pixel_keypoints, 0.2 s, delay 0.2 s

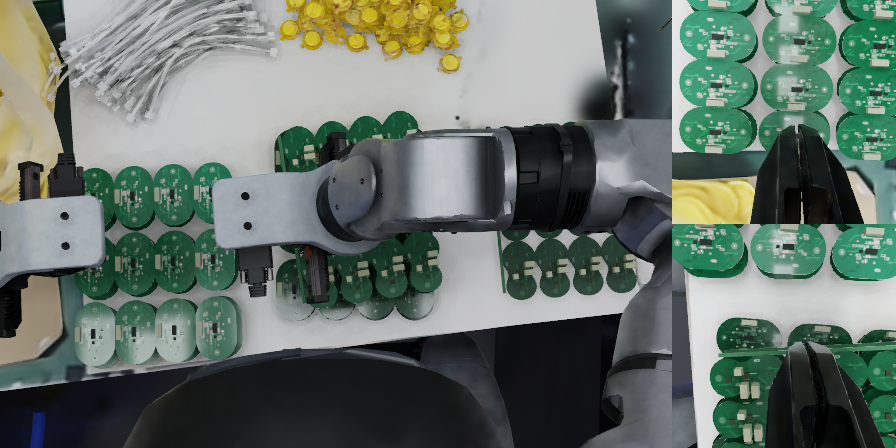R -36 9 668, -42 18 89, -10 -98 16, 0. L -196 28 667, 42 12 90, 9 98 -17, 0. Camera 726, 0 -15 -99

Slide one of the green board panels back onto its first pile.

R560458503490524503488488503 L177519497292557499290520499
